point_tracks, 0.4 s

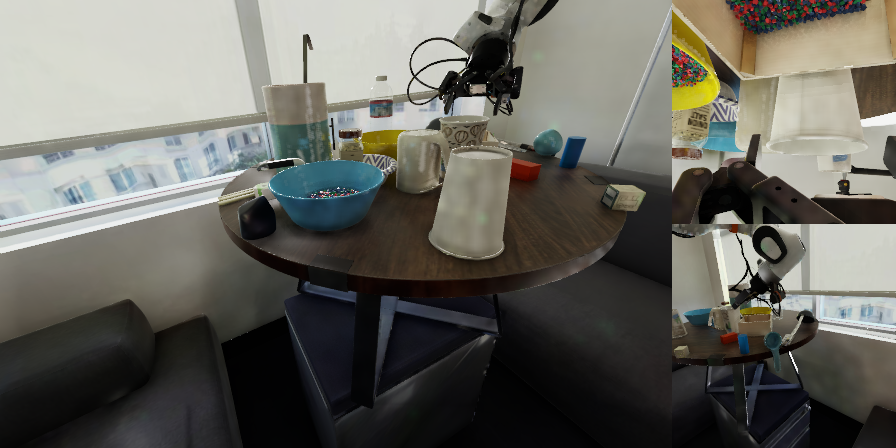R 267 -224 543, -41 87 -26, 82 23 -53, 88. Camera 196, -7 -88 -47
0: (485.4, 68.9, 0.574)
1: (441.6, 112.1, 0.571)
2: (499.7, 112.6, 0.514)

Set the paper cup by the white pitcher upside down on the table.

0: (484.5, 65.6, 0.581)
1: (442.4, 108.3, 0.576)
2: (500.3, 107.8, 0.520)
